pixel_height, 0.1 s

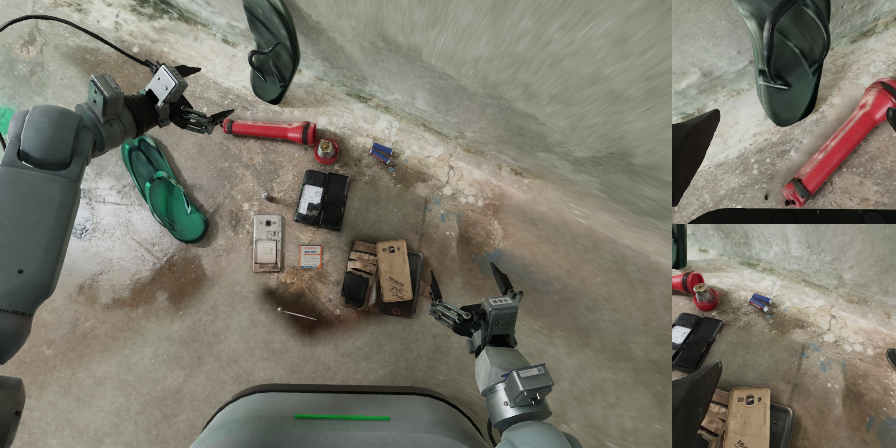R 199 672 -2, -12 58 80, 99 2 14, 101. L -241 715 336, 58 61 54, 63 7 -77, 101. Camera 908, -2 99 11, 100 2 0

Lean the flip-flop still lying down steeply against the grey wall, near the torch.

L210098183501515512500
